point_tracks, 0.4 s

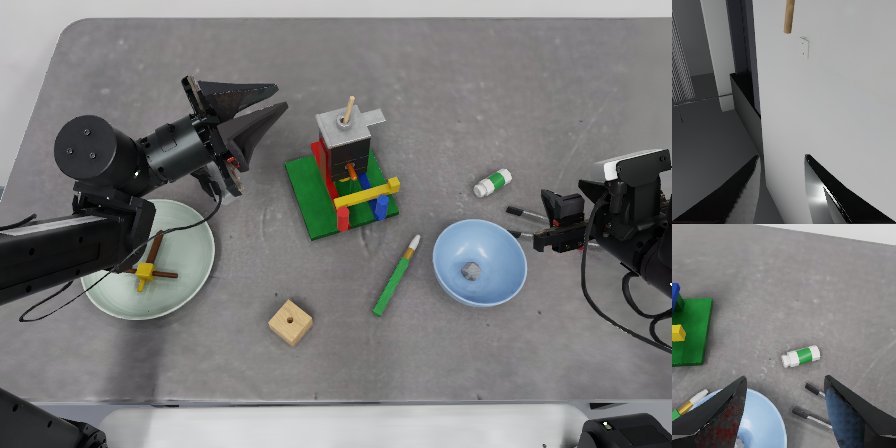R 269 -36 576, -21 -44 87, 97 -23 12, 45. L -71 -137 547, 89 -46 1, -43 -80 41, 24. Camera 713, 0 -46 -89
0: (645.4, 242.0, 0.471)
1: (541.5, 199.7, 0.572)
2: (592.6, 187.2, 0.579)
10: (175.8, 150.3, 0.546)
11: (264.8, 86.4, 0.556)
12: (279.6, 114.2, 0.538)

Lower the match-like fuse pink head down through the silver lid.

done
